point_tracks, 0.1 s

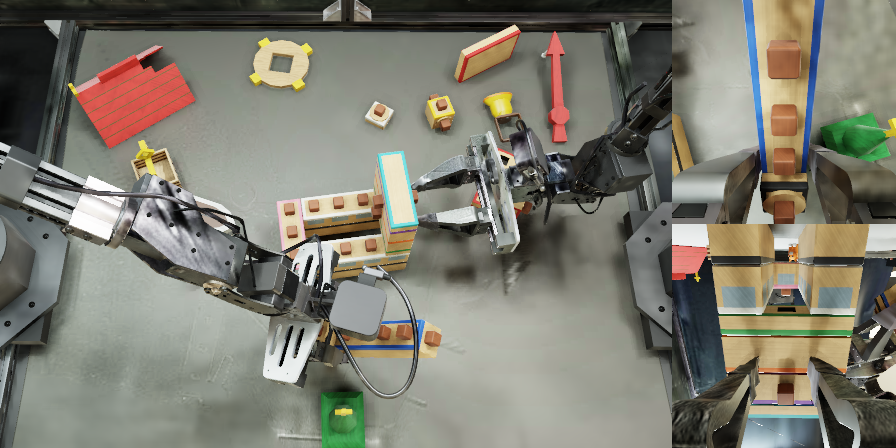R 101 -25 809, -99 12 -6, 13 92 -37, 35. L 12 134 761, 54 45 71, -25 89 -38, 31. Camera 839, 0 -38 -92
0: (511.8, 192.6, 0.816)
1: (413.4, 184.5, 0.819)
2: (421.3, 224.4, 0.799)
10: (284.3, 301.2, 0.676)
11: (340.6, 360.4, 0.751)
12: (351.3, 318.4, 0.771)

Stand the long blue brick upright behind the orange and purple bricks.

0: (511.8, 192.6, 0.816)
1: (413.4, 184.7, 0.819)
2: (421.3, 224.0, 0.799)
10: (276.7, 299.8, 0.667)
11: (349.0, 347.2, 0.738)
12: (353.5, 330.3, 0.745)
